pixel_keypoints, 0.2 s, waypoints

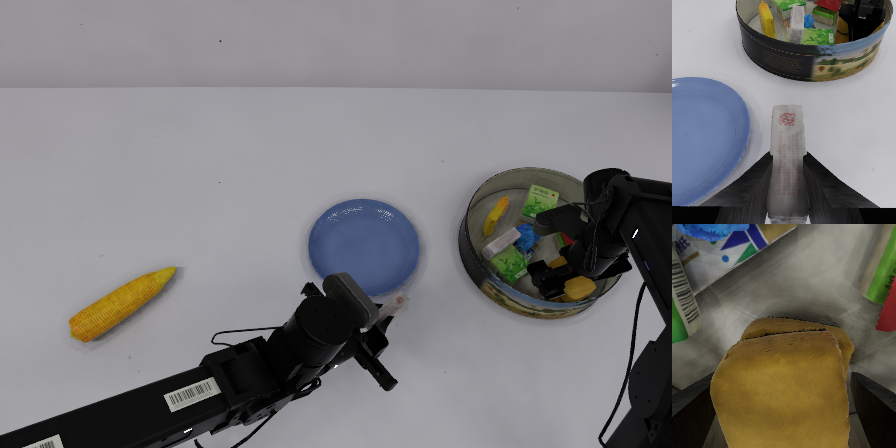R 377 102 826, 0 53 85, 94 -28 18, 76. L 64 127 693, 67 -19 72, 62 67 -40, 21. Camera 788, 0 -52 -86

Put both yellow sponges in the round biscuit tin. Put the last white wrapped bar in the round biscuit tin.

R758538499699604499752576501 L515665514577631517559604513
